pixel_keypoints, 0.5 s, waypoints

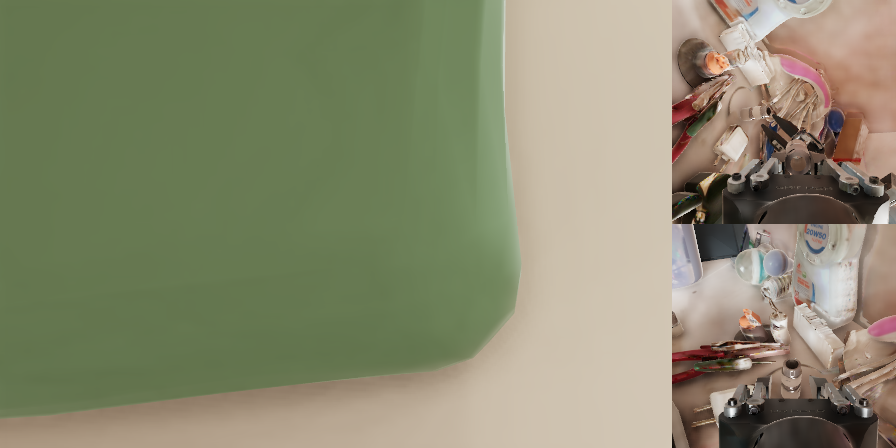R -108 -46 1127, -40 83 39, -87 -48 12, 43. L -1 6 1002, -64 -50 58, -18 -64 -75, 26. Camera 1142, 0 -24 -97

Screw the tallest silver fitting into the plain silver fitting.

R459395514447492514420469513 L551567500498500510501512490
